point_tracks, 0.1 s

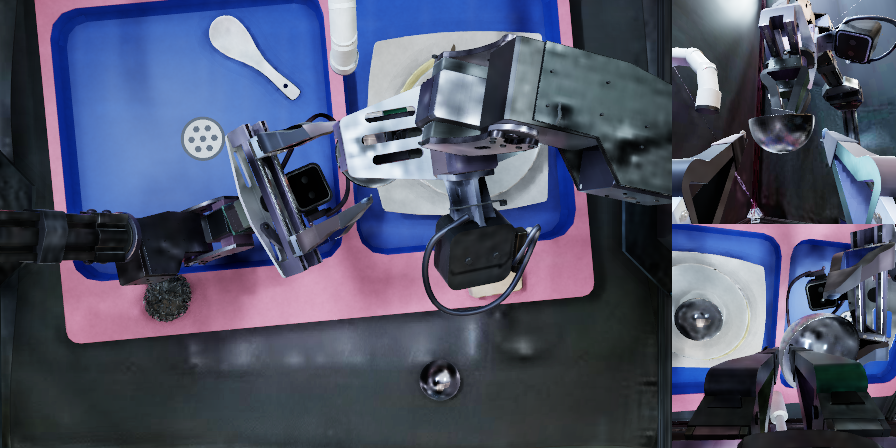R 56 -68 577, -19 3 98, -96 17 -20, 6. L 9 -50 594, 75 -31 -58, 39 92 1, 62. Camera 859, 1 1 -100
0: (453.4, 118.7, 0.460)
1: (416.1, 142.1, 0.580)
2: (387.9, 146.7, 0.575)
10: (253.6, 211.2, 0.664)
11: (364.5, 209.5, 0.595)
12: (327.9, 124.0, 0.594)

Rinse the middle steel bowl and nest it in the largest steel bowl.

0: (514.4, 98.1, 0.460)
1: (460.0, 125.9, 0.580)
2: (437.1, 129.6, 0.575)
10: (240.5, 214.8, 0.664)
11: (350.6, 213.2, 0.595)
12: (313.5, 126.8, 0.595)
